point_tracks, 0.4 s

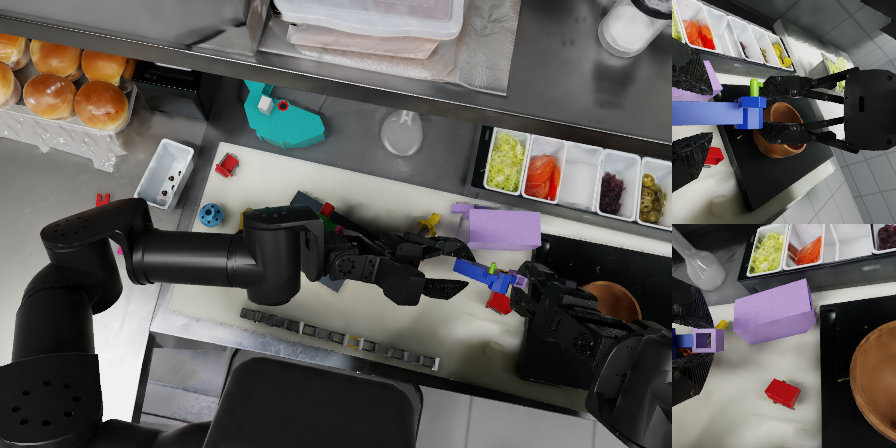R 304 94 915, -16 -24 96, -26 95 20, 22. L 216 77 903, 88 14 45, -25 95 20, 37. Camera 1110, 0 -24 -97
0: (556.6, 308.2, 0.800)
1: (521.7, 268.5, 0.911)
2: (513.6, 291.7, 0.919)
10: (406.6, 263.3, 0.849)
11: (461.5, 286.7, 0.909)
12: (471.7, 254.9, 0.897)

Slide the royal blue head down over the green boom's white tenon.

0: (556.6, 308.2, 0.800)
1: (520.2, 272.6, 0.912)
2: (515.0, 287.7, 0.918)
10: (413.6, 264.6, 0.856)
11: (467.4, 288.0, 0.916)
12: (477.8, 255.9, 0.904)
